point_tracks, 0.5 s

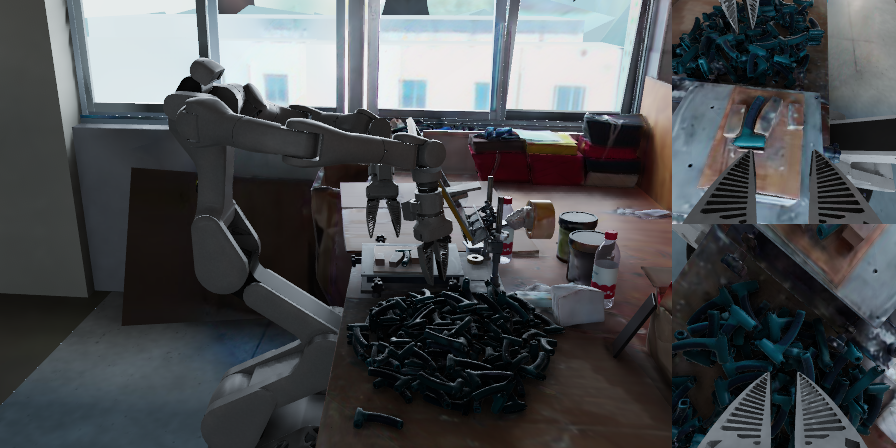R 264 140 1705, 13 95 29, 83 -27 50, 31. L 150 28 2000, 3 97 -22, -100 2 -4, 73. Base. Camera 809, 0 -94 -34
0: (431.8, 234.2, 1.671)
1: (428.6, 280.0, 1.693)
2: (443.2, 274.0, 1.718)
10: (382.7, 195.8, 2.027)
11: (369.6, 233.5, 1.998)
12: (399.3, 232.9, 2.002)
base: (0.000, 0.000, 0.000)

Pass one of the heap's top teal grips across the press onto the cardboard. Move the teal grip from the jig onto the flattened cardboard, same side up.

0: (431.8, 234.2, 1.671)
1: (428.4, 280.1, 1.692)
2: (443.3, 274.0, 1.719)
10: (382.7, 195.8, 2.027)
11: (369.7, 233.5, 1.998)
12: (399.3, 232.9, 2.003)
base: (0.025, 0.001, 0.000)
